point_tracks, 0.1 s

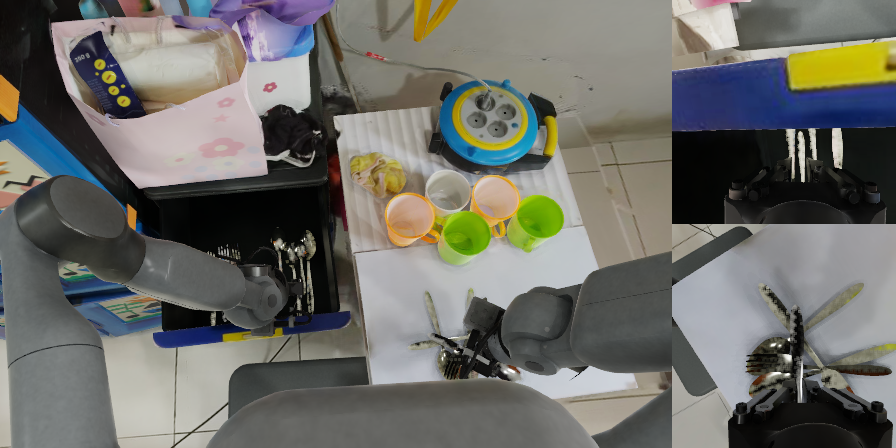R 239 228 926, -5 34 94, 42 -85 33, 10. L -89 139 1169, 21 7 97, -98 6 21, 18. Camera 976, 0 -36 -93
0: (494.6, 345.3, 0.814)
1: (469.2, 361.7, 0.921)
2: (474.7, 346.0, 0.931)
10: (278.8, 289.5, 1.052)
11: (287.7, 287.0, 1.173)
12: (304.3, 286.4, 1.165)

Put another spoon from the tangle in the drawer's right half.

0: (496.1, 341.6, 0.800)
1: (473.0, 358.0, 0.909)
2: (476.8, 347.3, 0.916)
10: (278.8, 289.5, 1.052)
11: (287.4, 287.0, 1.173)
12: (304.4, 286.4, 1.165)
